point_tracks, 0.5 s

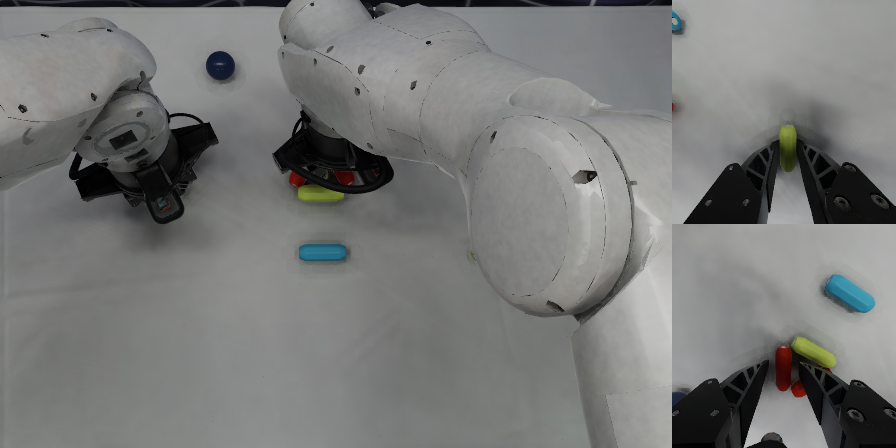R 2 -73 894, 1 31 95, -87 47 -14, 36. L -191 -38 887, 1 31 95, -90 42 -13, 18. Camera 847, -1 -31 -95
0: (336.9, 114.1, 0.780)
1: (358.9, 149.3, 0.898)
2: (316.5, 171.4, 0.891)
10: (141.5, 147.1, 0.773)
11: (152.1, 197.0, 0.885)
12: (182.9, 183.2, 0.889)

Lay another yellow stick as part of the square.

0: (371.6, 109.4, 0.733)
1: (392.2, 151.9, 0.849)
2: (343.6, 167.0, 0.844)
10: (168.5, 136.3, 0.728)
11: (181.6, 185.8, 0.841)
12: (202.2, 179.5, 0.843)
